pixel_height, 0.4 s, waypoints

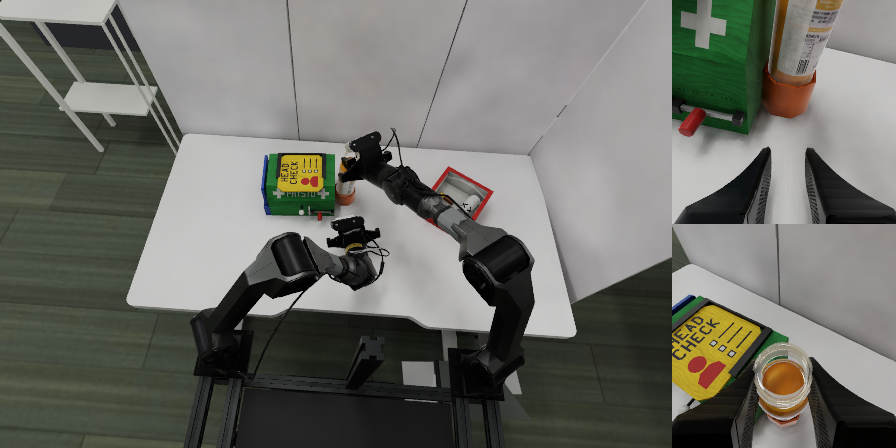R 56 747 598, -45 52 73, 86 1 52, 33. L 59 913 497, -6 47 88, 98 -16 15, 24. Camera 961, 2 88 48, 100 -2 0

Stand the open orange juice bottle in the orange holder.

R351158210496500497467 L350223048500500500499
